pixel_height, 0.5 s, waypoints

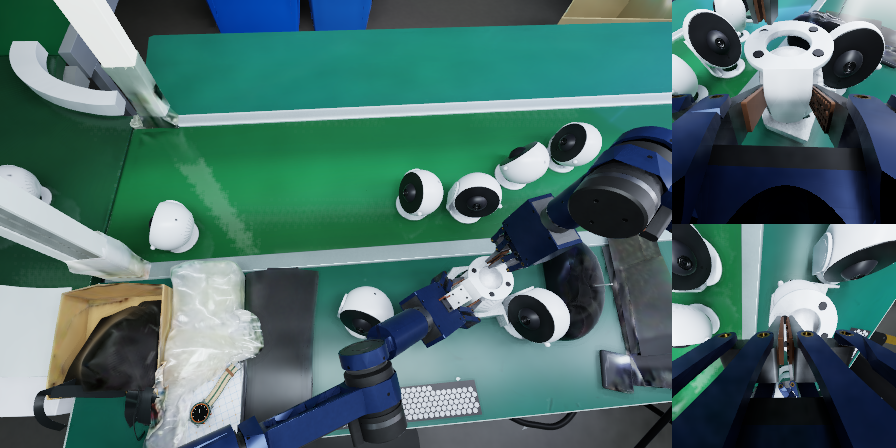R 310 611 192, -3 100 -2, 29 -2 -96, 2. L 264 661 142, 69 63 37, 49 -1 -87, 44. Camera 780, 1 92 40, 100 -1 0

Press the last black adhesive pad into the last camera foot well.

R494259168500500500498 L466293119500500500495
